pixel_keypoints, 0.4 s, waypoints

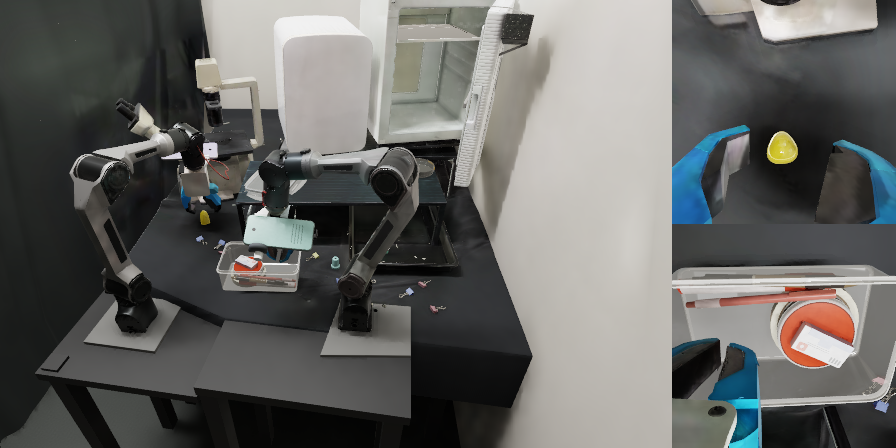R -150 83 1100, -14 70 70, -99 -12 -8, 7. L -416 -47 1323, -10 50 86, 98 -11 17, 52. Camera 786, 1 -81 -58

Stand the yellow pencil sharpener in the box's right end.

R464483490461532492450522499 L364453512381484510361486512
